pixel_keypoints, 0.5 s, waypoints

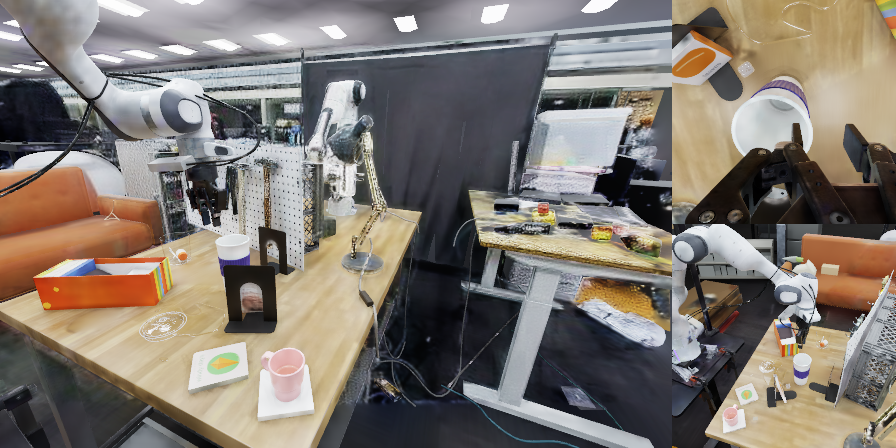R -341 -6 751, 6 96 27, -86 -9 50, 40. Camera 444, 3 -95 -31

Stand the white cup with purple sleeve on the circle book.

R379430517391495521379493513
